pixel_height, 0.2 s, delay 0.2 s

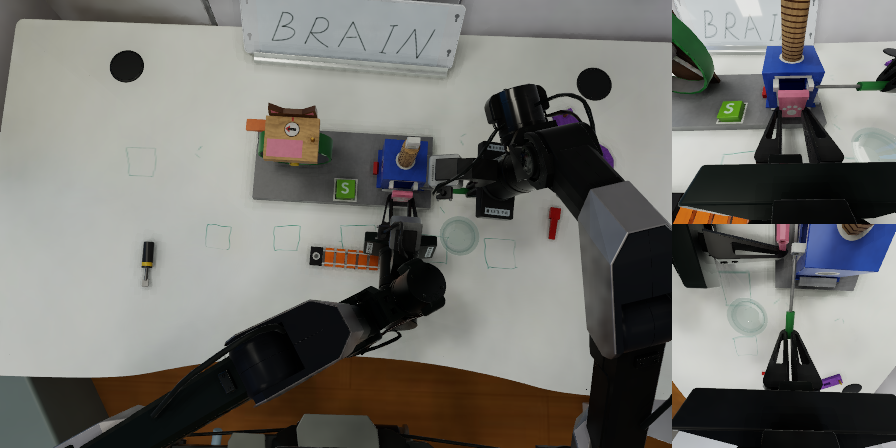R 208 876 202, -22 97 4, 7 -3 100, 9. L 102 913 189, 7 29 95, 100 0 -7, 29. Camera 951, 0 99 17, 100 0 0

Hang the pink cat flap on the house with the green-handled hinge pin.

R473190074500500500491 L401200038500500500471
